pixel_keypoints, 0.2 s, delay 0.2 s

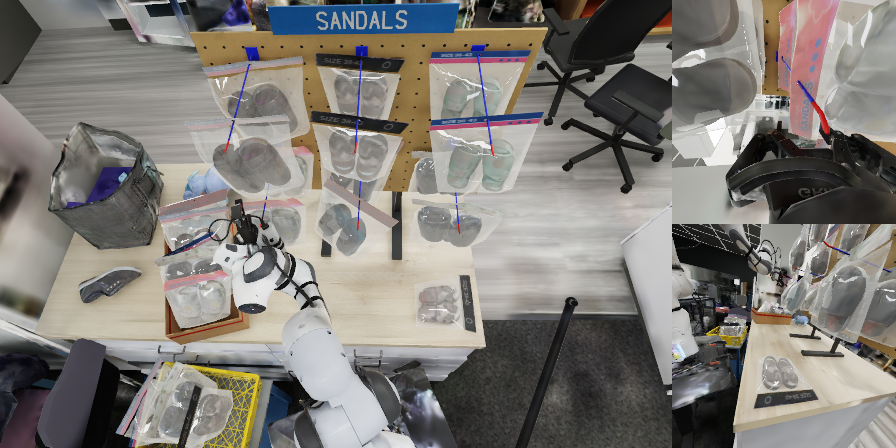R -281 -46 1203, -21 -76 62, 19 59 79, 67. Camera 1447, -6 -49 -87

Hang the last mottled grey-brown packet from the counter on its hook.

R408560474401496473412525480
